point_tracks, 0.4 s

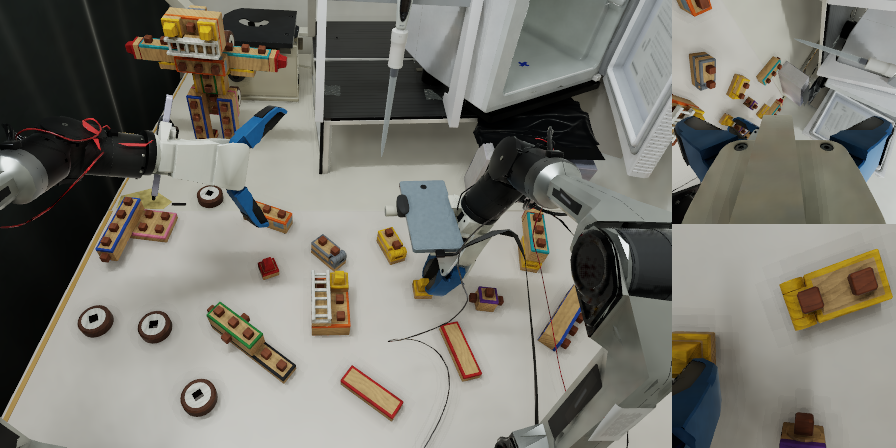R 164 102 811, -31 63 71, -3 -76 65, 16. L -88 -85 720, 78 0 62, 19 -95 -23, 47. Camera 705, 5 -66 -75
0: (464.6, 241.3, 0.725)
1: (431.6, 291.6, 0.799)
2: (428.3, 274.3, 0.823)
10: (205.0, 162.4, 0.645)
11: (282.8, 147.3, 0.712)
12: (276.0, 189.7, 0.728)

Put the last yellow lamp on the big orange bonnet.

0: (437.1, 232.9, 0.678)
1: (405.7, 283.0, 0.759)
2: (404.1, 272.9, 0.772)
10: (205.0, 162.5, 0.645)
11: (282.8, 147.0, 0.712)
12: (276.0, 189.9, 0.728)
